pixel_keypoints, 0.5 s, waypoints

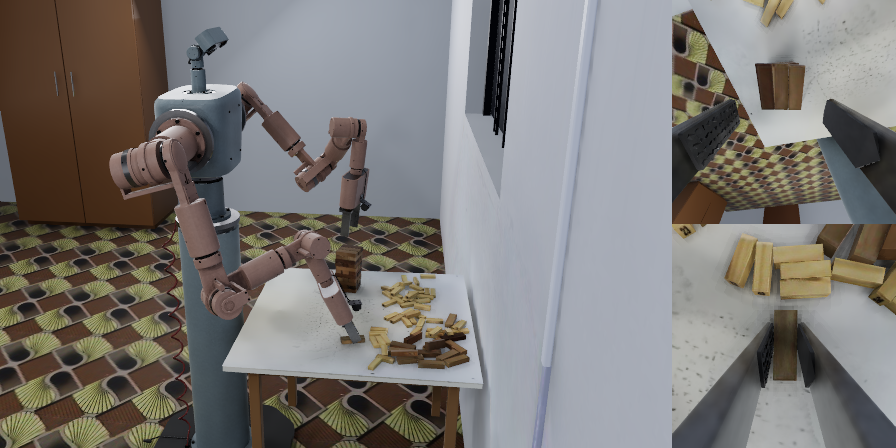R 52 312 1845, 41 83 38, 17 34 -93, 21. L 43 11 2105, -10 92 37, -34 31 -89, 82. Camera 946, 0 -94 -34

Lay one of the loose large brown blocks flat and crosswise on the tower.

R504600494519647492521655498 L523454500513512488522506491
